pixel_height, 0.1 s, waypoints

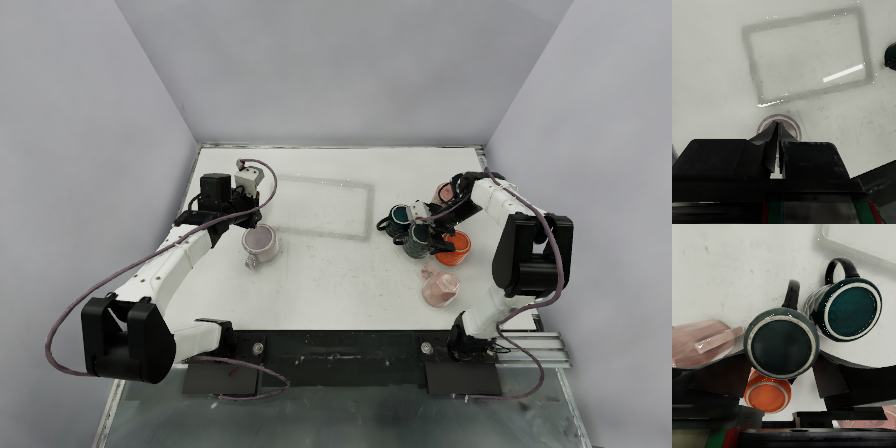R 272 774 414, -53 85 -6, -13 -1 99, 83. L -224 700 449, 30 67 68, 93 -5 -36, 0. Camera 858, 0 86 51, 100 0 0

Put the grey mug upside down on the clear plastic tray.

R431231124499500500481 L242206188485500482516
